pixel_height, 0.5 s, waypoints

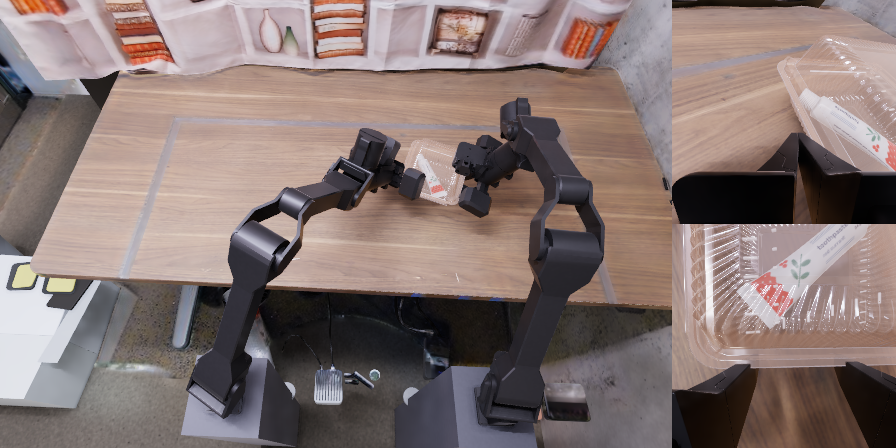R 294 768 532, -31 93 19, 36 -6 93, 56. L 155 763 588, 63 50 59, 75 -22 -62, 0. Camera 826, 0 87 49, 100 0 0

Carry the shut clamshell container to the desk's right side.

R475188059501503500501 L416167064500506500500
